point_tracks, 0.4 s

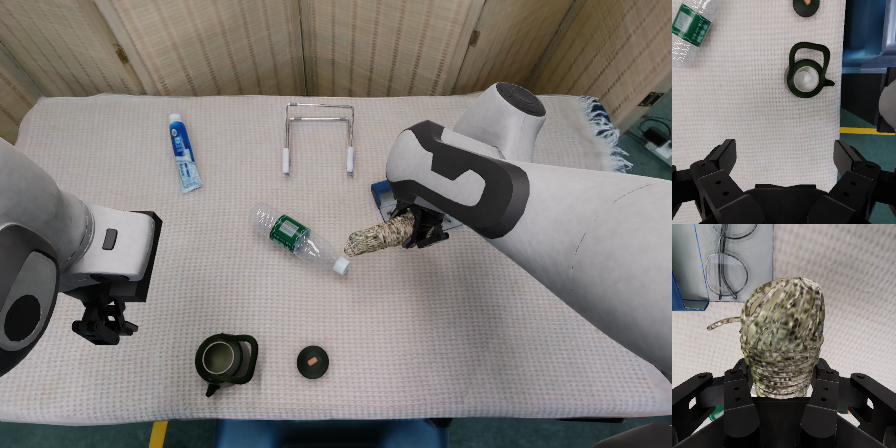R 125 9 789, -31 49 81, 35 85 -38, 46. L -265 92 570, 2 42 91, -2 91 -42, 85. Camera 858, 0 -41 -91
0: (436.4, 192.5, 0.691)
1: (396.6, 213.5, 0.802)
2: (411.4, 244.3, 0.776)
10: (87.4, 262.7, 0.462)
11: (127.7, 333.5, 0.548)
12: (144.9, 256.3, 0.592)

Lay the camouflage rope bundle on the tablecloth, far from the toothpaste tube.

0: (470.7, 199.1, 0.685)
1: (430.2, 228.0, 0.788)
2: (436.0, 240.4, 0.778)
